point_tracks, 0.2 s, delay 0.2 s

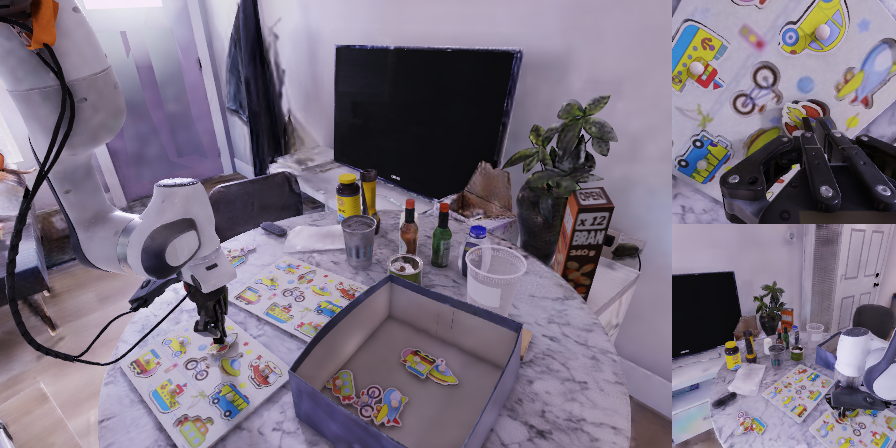R -243 234 789, 6 88 46, 5 -46 88, 11. Camera 599, -6 -88 -48
0: (207.3, 290.0, 0.733)
1: (217.2, 341.7, 0.775)
2: (222.0, 331.0, 0.802)

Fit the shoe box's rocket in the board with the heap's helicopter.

0: (209.7, 291.8, 0.743)
1: (220.8, 339.9, 0.792)
2: (223.6, 332.8, 0.810)
